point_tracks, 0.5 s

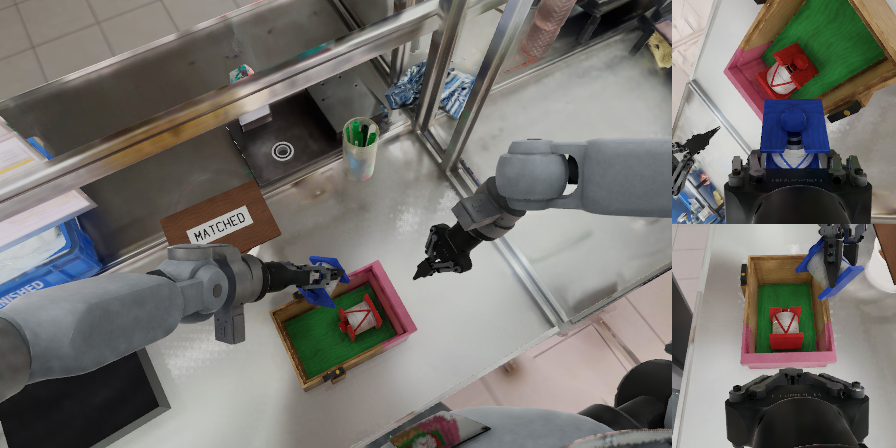R 146 97 873, -44 56 70, -45 -82 37, 0. L -15 86 878, 63 1 78, -78 -3 63, 62. Camera 988, 0 -40 -91
0: (457.1, 242.5, 0.789)
1: (419.1, 282.2, 0.869)
2: (413.5, 272.8, 0.877)
10: (280.7, 276.2, 0.784)
11: (311.0, 269.0, 0.903)
12: (345.3, 273.3, 0.852)

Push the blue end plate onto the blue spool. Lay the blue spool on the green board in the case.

0: (457.0, 242.4, 0.789)
1: (419.0, 282.1, 0.869)
2: (413.4, 272.7, 0.877)
10: (272.5, 311.7, 0.752)
11: (311.3, 290.1, 0.862)
12: (334.3, 314.1, 0.828)
